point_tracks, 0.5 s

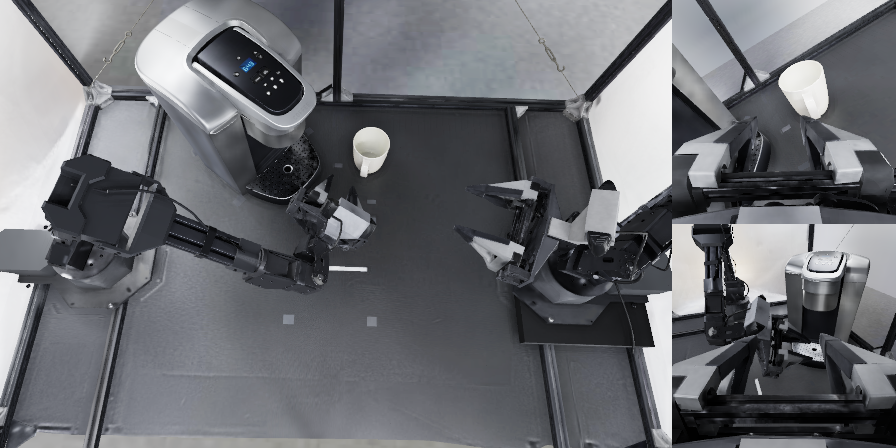R 190 -21 597, -93 -35 12, 36 -87 32, 58. L 10 -73 796, 24 -78 58, 85 46 26, 41. Camera 866, 2 -35 -94
0: (551.8, 238.8, 0.583)
1: (461.5, 233.5, 0.584)
2: (475.8, 186.4, 0.609)
10: (325.1, 235.3, 0.727)
11: (354.5, 193.2, 0.804)
12: (327.7, 177.9, 0.789)

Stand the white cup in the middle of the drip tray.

0: (551.9, 238.7, 0.583)
1: (461.6, 233.7, 0.584)
2: (475.9, 186.3, 0.609)
10: (338.7, 234.6, 0.748)
11: (367.6, 193.7, 0.824)
12: (338.2, 183.3, 0.823)
